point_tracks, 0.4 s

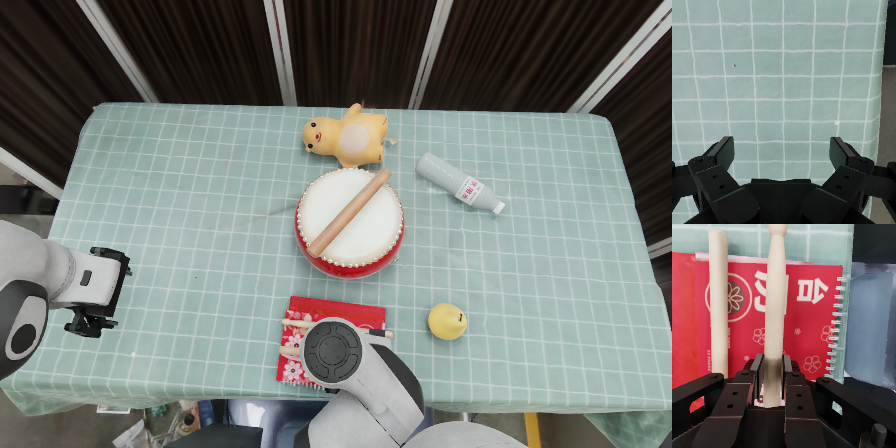R 2 261 742, 2 35 94, -10 93 -34, 15. L -399 135 687, 0 35 93, -9 93 -35, 84. Camera 844, 0 -36 -93
0: (335.7, 354.4, 0.629)
1: (337.7, 346.4, 0.748)
2: (335.9, 365.0, 0.736)
10: (76.2, 284.2, 0.575)
11: (110.2, 326.8, 0.669)
12: (126.9, 269.8, 0.706)

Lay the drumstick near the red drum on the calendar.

0: (333.0, 351.2, 0.652)
1: (334.0, 348.5, 0.768)
2: (332.8, 359.0, 0.760)
10: (76.3, 284.2, 0.575)
11: (110.2, 326.9, 0.669)
12: (126.9, 269.7, 0.706)
